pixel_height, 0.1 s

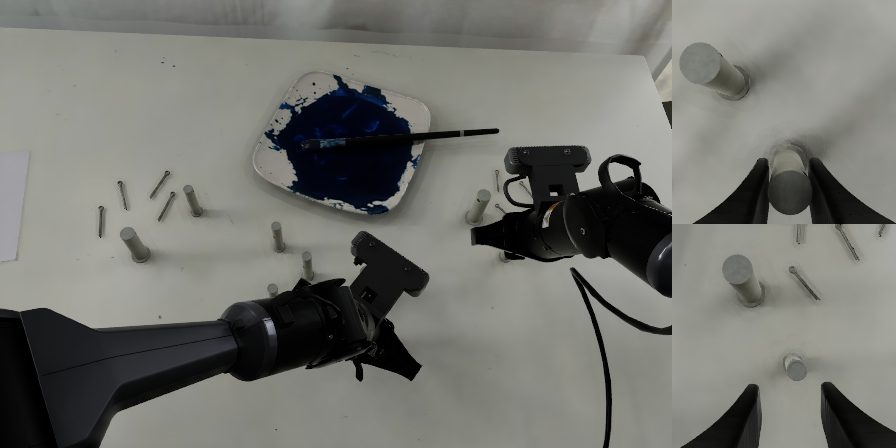R 248 624 330, 0 92 38, 100 -2 3, 32. L 47 658 222, 22 93 29, 79 1 -61, 19. Camera 716, 1 87 49, 100 -2 0

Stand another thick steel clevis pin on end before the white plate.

R524236086498502500501 L367327061501500499487
